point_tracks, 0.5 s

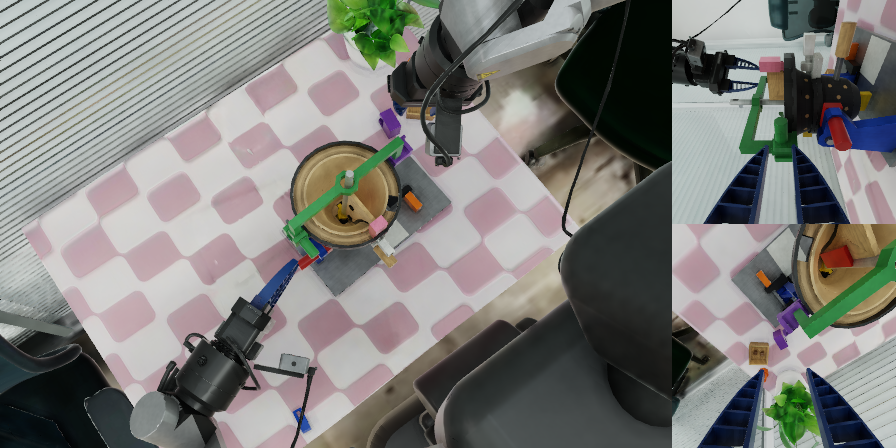R 120 -171 939, -11 18 98, -99 2 -12, 43. L -70 66 960, 57 -80 20, 0 24 97, 23. Camera 1120, 0 -25 -97
0: (440.1, 74.6, 0.821)
1: (438.7, 107.8, 0.942)
2: (397.1, 107.7, 0.935)
10: (241.7, 334.4, 0.936)
11: (290.2, 270.1, 0.980)
12: (288.1, 265.2, 0.939)

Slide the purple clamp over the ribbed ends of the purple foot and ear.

0: (416.0, 47.2, 0.871)
1: (414.4, 61.8, 0.993)
2: (379.0, 78.2, 0.986)
10: (241.5, 334.3, 0.936)
11: (290.0, 270.0, 0.980)
12: (288.0, 265.1, 0.939)
